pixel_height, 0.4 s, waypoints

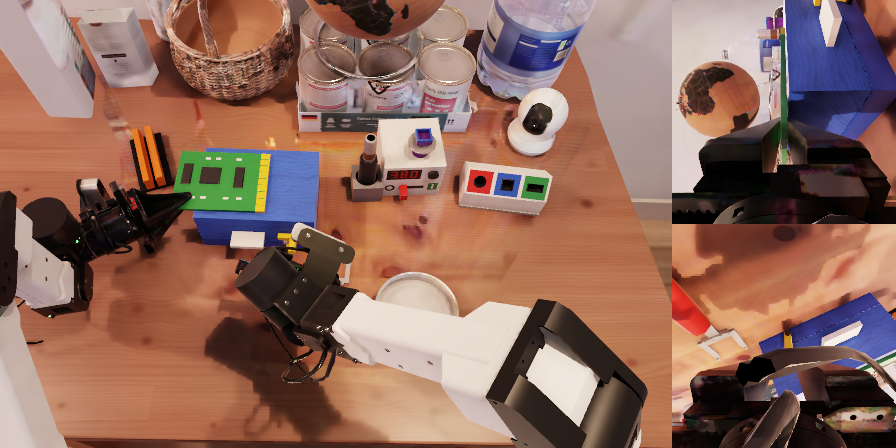R -51 711 332, -13 69 71, -90 -38 20, 24. L -219 686 429, 86 2 50, -2 100 -1, 5. Camera 778, 1 87 49, 100 -1 0

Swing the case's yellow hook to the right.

R296261075503501501501 L185200092499500500495
